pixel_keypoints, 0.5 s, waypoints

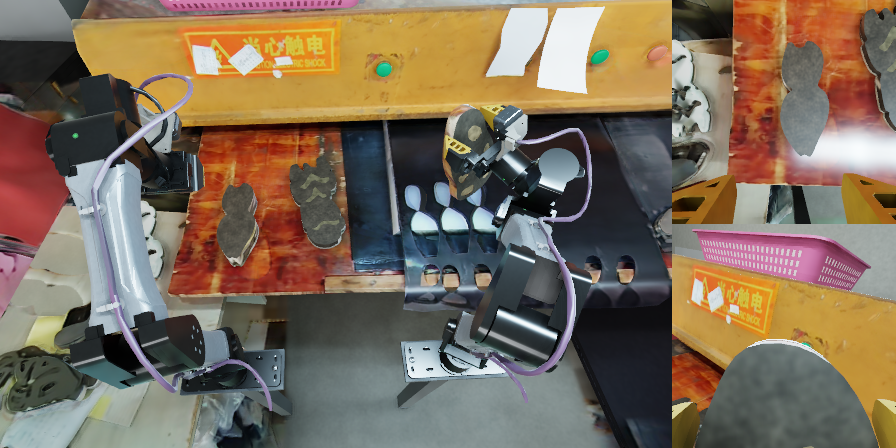R 246 -183 715, -62 -73 29, 78 -62 10, 83. L -279 -79 674, 0 5 100, 100 -6 0, 49. Camera 970, -2 -51 -86

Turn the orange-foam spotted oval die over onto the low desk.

R641421524581375514604340500 L312411497364429496328432498
